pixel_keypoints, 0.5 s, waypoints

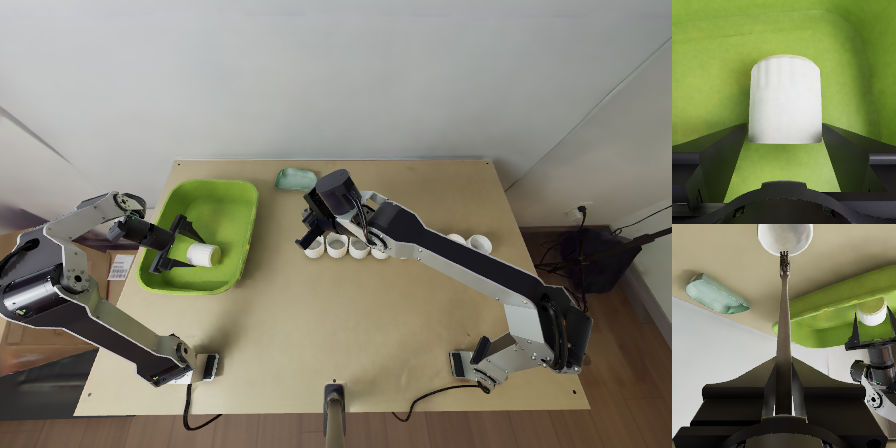R -70 -24 561, -62 -12 78, -60 71 -37, 9. L -410 87 704, 48 45 75, -14 89 -44, 71. Camera 702, 1 -46 -89

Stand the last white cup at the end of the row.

R502492500473480497467489503 L320518497359553513366534481
